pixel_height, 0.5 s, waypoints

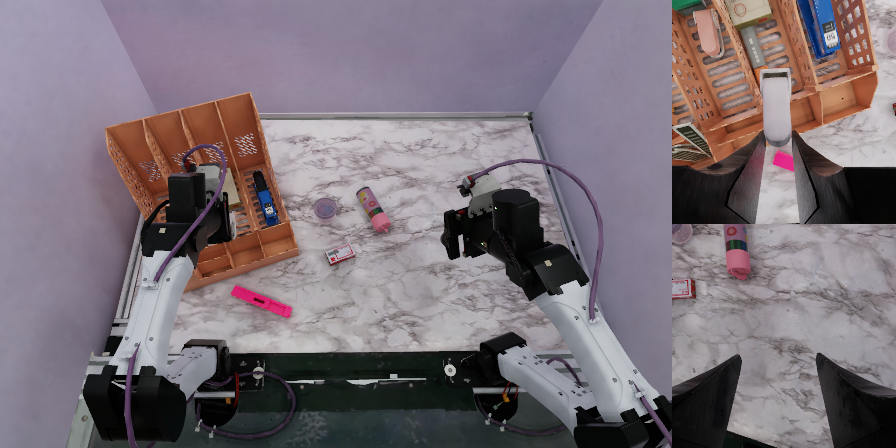R 268 753 395, -28 63 72, 93 1 36, 67. L -236 790 423, 4 75 66, 100 -7 2, 22. Camera 961, 1 88 48, 100 -2 0

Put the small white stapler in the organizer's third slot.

R459234202498501498499 L200219175500465507478
